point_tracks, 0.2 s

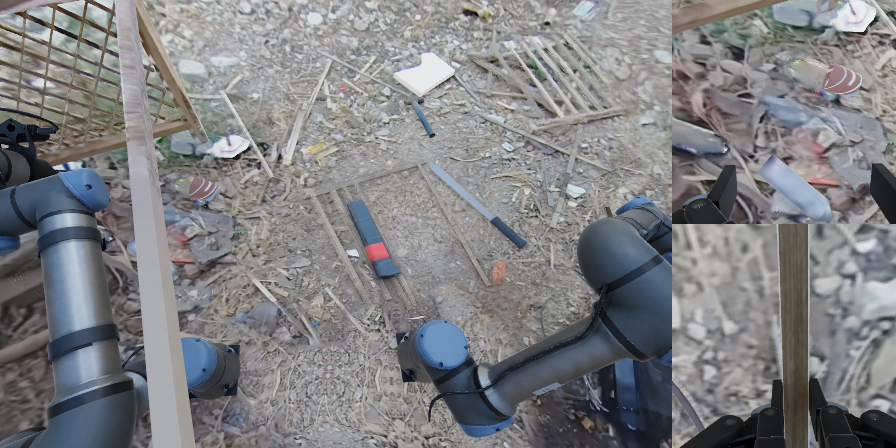R 940 172 1089, 0 48 88, 100 7 -3, 18. L -605 -96 809, -3 0 100, 100 -4 3, 87. Camera 1092, -1 -48 -88
0: (666.3, 264.4, 0.984)
1: (627.9, 278.2, 1.090)
2: (640.4, 279.1, 1.088)
10: (35.0, 176.2, 0.689)
11: (101.3, 182.1, 0.811)
12: (54.6, 183.9, 0.808)

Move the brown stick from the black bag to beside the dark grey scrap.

0: (670.0, 262.8, 0.973)
1: (634.0, 277.1, 1.078)
2: (640.6, 277.5, 1.078)
